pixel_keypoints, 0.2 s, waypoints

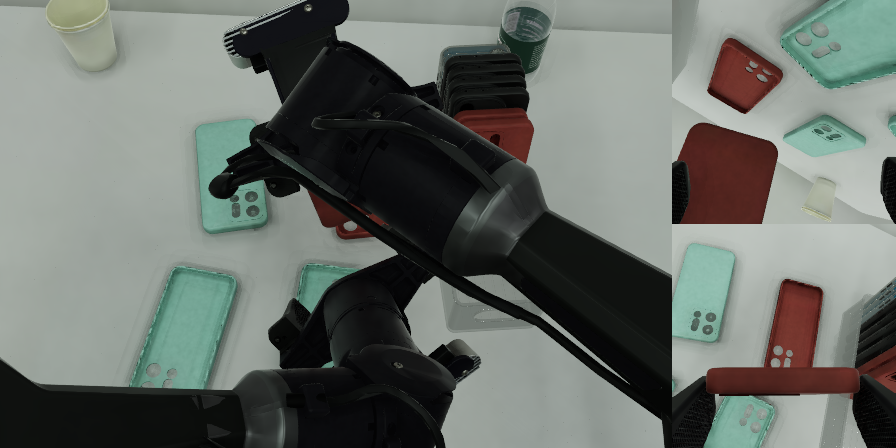R -2 -70 565, -1 -8 100, 94 -35 -2, 72. L 9 47 624, -13 -29 95, -76 64 10, 98. Camera 691, 0 -50 -86

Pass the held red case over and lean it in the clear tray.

R535330465474373470571325474 L497676481451664497520494471
